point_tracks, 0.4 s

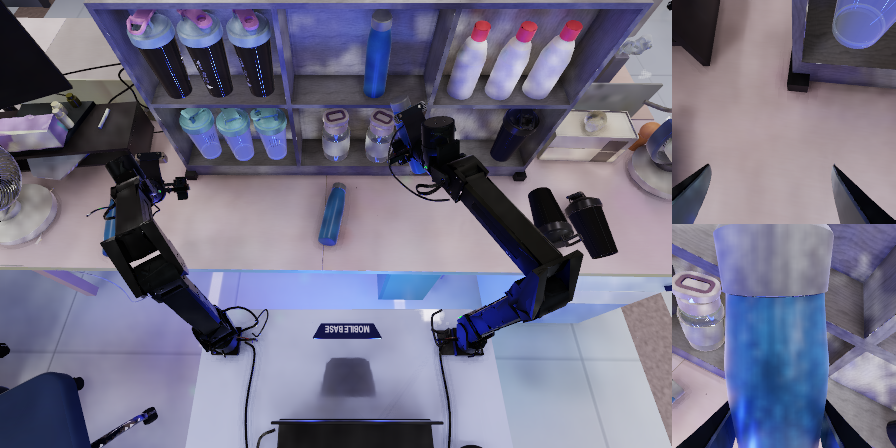R 185 -220 876, -15 -54 83, 89 -43 -12, 52. L -481 -98 1000, -11 -17 98, 99 -9 10, 84. Camera 952, -1 -47 -88
0: (428.7, 153.3, 0.777)
1: (397.6, 141.8, 0.880)
2: (424.3, 128.3, 0.872)
10: (148.7, 192.8, 0.883)
11: (184.9, 187.8, 1.005)
12: (146.7, 190.6, 0.995)

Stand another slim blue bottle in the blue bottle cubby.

0: (426.1, 143.7, 0.750)
1: (406.4, 116.4, 0.834)
2: (419.6, 113.0, 0.830)
10: (124.7, 193.1, 0.874)
11: (163.8, 197.2, 1.000)
12: (124.2, 200.5, 0.986)
